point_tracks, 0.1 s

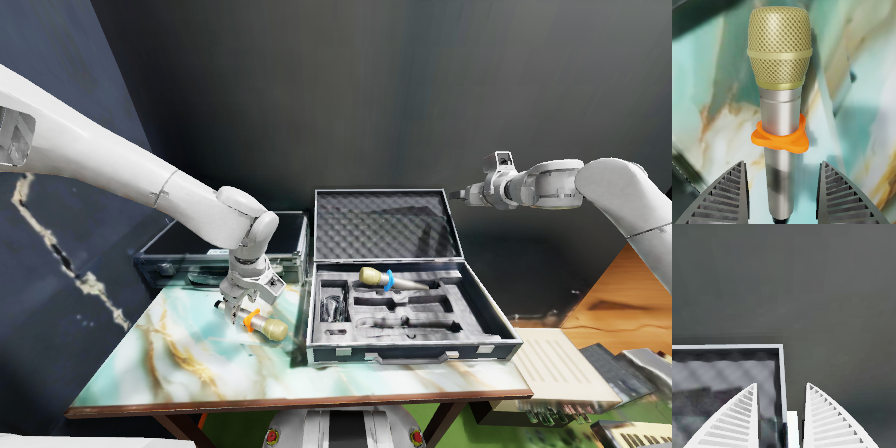R 404 -91 763, -1 -5 100, 100 0 0, 42. L -257 234 636, -31 71 63, -42 50 -76, 66. Base. Camera 597, 0 -84 -55
0: (482.3, 193.3, 0.644)
1: (449.8, 196.3, 0.763)
2: (468.5, 196.2, 0.764)
10: (244.7, 285.6, 0.560)
11: (230.0, 322.5, 0.603)
12: (253.0, 297.9, 0.669)
base: (0.000, 0.000, 0.000)

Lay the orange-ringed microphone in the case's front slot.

0: (482.4, 193.2, 0.643)
1: (449.9, 196.2, 0.763)
2: (468.5, 196.2, 0.763)
10: (244.6, 287.8, 0.566)
11: (230.1, 324.1, 0.609)
12: (252.9, 299.4, 0.675)
